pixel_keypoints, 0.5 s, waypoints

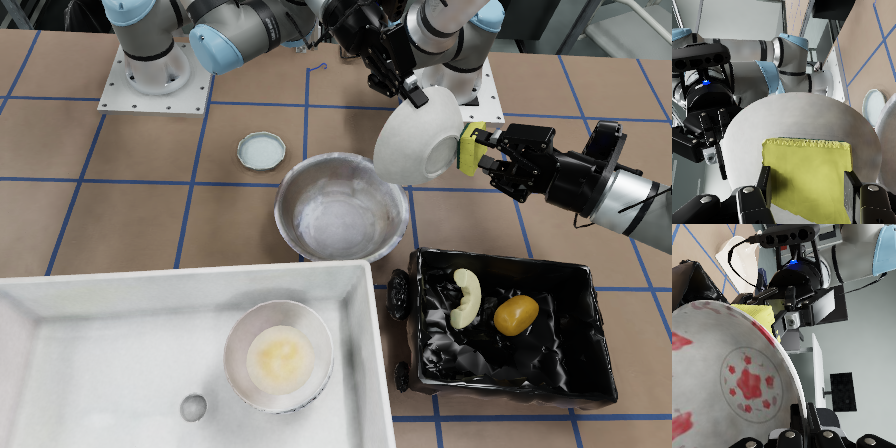R 111 -171 594, 58 81 -12, 9 -21 -97, 6. L 206 -113 635, -83 -41 38, 13 52 84, 47. Camera 798, 6 -50 -86

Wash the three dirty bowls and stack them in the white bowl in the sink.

R519226489583313498588300509 L714442492627415458629396510
